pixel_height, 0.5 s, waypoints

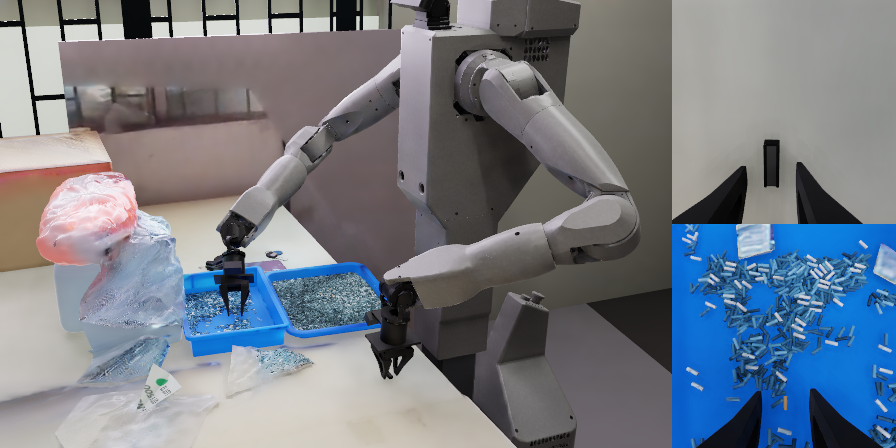R -258 870 1735, 8 75 -66, -99 0 -11, 29. L 119 874 1449, -4 99 11, 92 0 40, 29. Camera 890, 0 34 94, 100 0 0

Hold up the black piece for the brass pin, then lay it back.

R237283094500500500501 L393350072500500500501
